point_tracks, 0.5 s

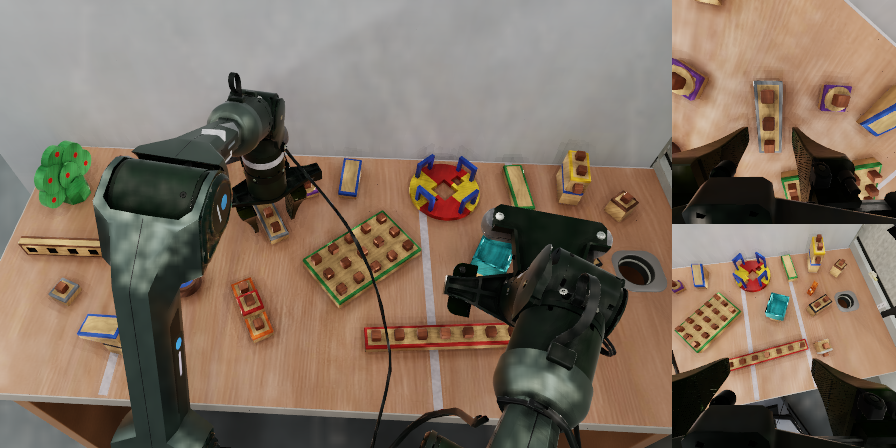R 203 90 617, 11 16 98, 97 19 -14, 100. L -101 -12 850, 0 58 81, 90 -35 25, 54. Camera 712, 0 -58 -81
0: (539.8, 299.5, 0.499)
1: (459.9, 291.2, 0.625)
2: (565.4, 313.4, 0.609)
10: (264.0, 165.9, 0.752)
11: (293.7, 208.4, 0.859)
12: (250.2, 224.4, 0.841)

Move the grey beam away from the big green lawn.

0: (539.7, 299.6, 0.499)
1: (459.9, 291.3, 0.625)
2: (565.4, 313.5, 0.609)
10: (265.1, 171.6, 0.762)
11: (282.3, 217.7, 0.864)
12: (262.6, 224.9, 0.855)
